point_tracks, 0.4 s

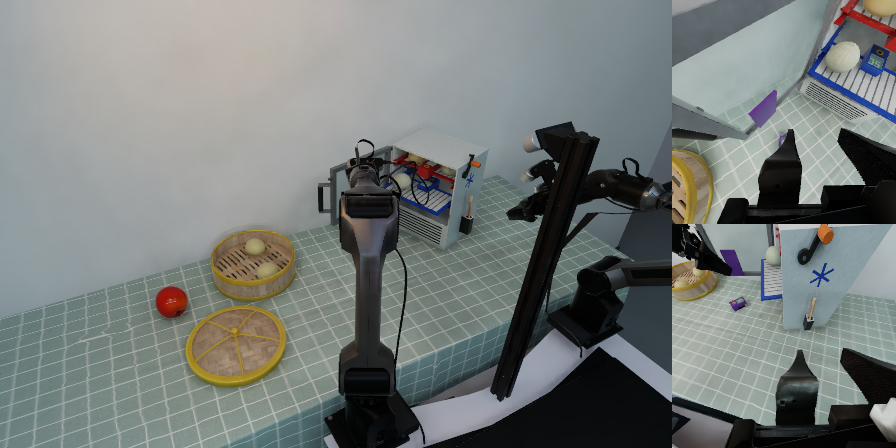R 446 -36 1160, -50 22 84, 74 -39 54, 52. L 98 -50 1229, 19 24 95, 98 4 -20, 62. Camera 841, 0 -82 -58
0: (562.6, 195.8, 1.059)
1: (510.5, 214.6, 1.141)
2: (526.2, 203.7, 1.180)
10: (368.3, 190.7, 1.115)
11: (389.8, 205.3, 1.221)
12: (358.3, 204.4, 1.238)

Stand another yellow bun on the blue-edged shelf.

0: (562.7, 195.8, 1.059)
1: (510.5, 214.6, 1.140)
2: (526.3, 203.6, 1.180)
10: (353.5, 201.8, 1.093)
11: (372.9, 219.4, 1.202)
12: (340.6, 221.5, 1.209)
